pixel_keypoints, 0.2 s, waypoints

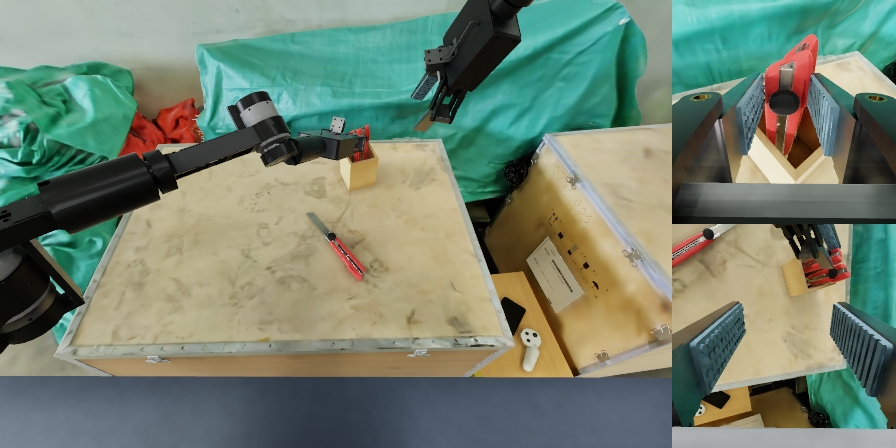R 154 -207 584, -25 29 92, 0 -95 30, 58. L 43 -217 813, 39 -31 87, 91 26 -32, 30. Base. Head 0 53. Camera 665, 0 -61 -79

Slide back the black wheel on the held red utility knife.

R623257500585361499582303501 L498382504520377510513374498 B500500500 E500499
